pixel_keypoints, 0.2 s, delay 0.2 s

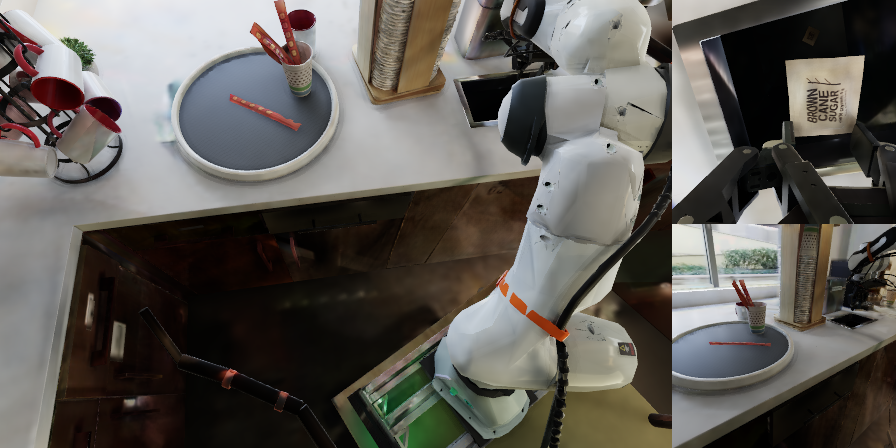R 531 -408 999, 11 36 93, -99 -8 14, 45. Camera 817, -1 -41 -91

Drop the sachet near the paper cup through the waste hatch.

R717213506708267506687267504
